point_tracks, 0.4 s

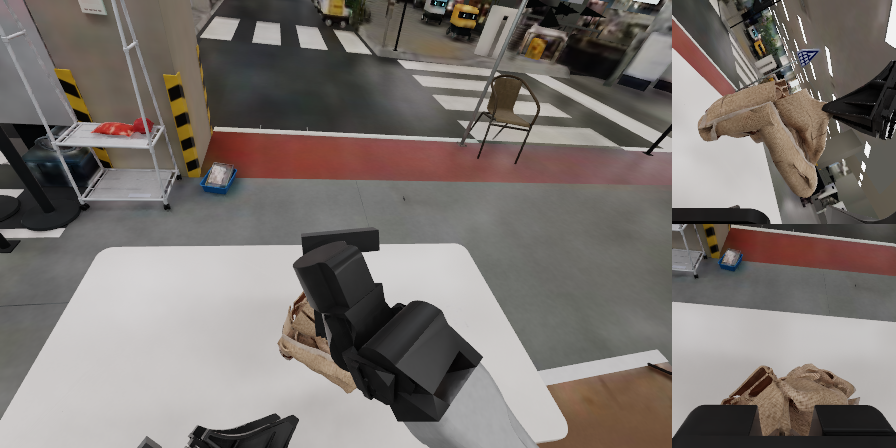R -1 136 481, -14 -12 98, 99 -9 13, 8. L -79 293 438, 45 -61 65, 47 -45 -76, 74. Camera 750, 12 -72 -68
0: (348.6, 348.0, 0.363)
1: (326.8, 309.5, 0.480)
2: (343.8, 307.3, 0.483)
10: (224.8, 529.2, 0.360)
11: (293.2, 426.4, 0.402)
12: (271.7, 422.9, 0.473)

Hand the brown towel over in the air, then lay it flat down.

0: (345.6, 346.9, 0.369)
1: (326.9, 309.7, 0.486)
2: (339.1, 308.0, 0.488)
10: (224.9, 529.2, 0.360)
11: (293.2, 426.5, 0.402)
12: (271.7, 422.8, 0.473)
